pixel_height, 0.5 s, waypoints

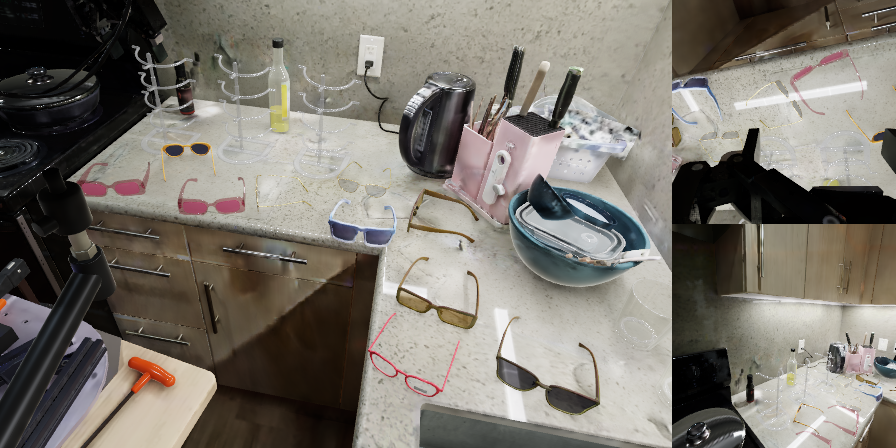R -290 233 678, 22 96 19, -89 12 43, 88. Camera 613, 3 63 78, 100 -5 0

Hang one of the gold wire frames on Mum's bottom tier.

R154072358507523508446
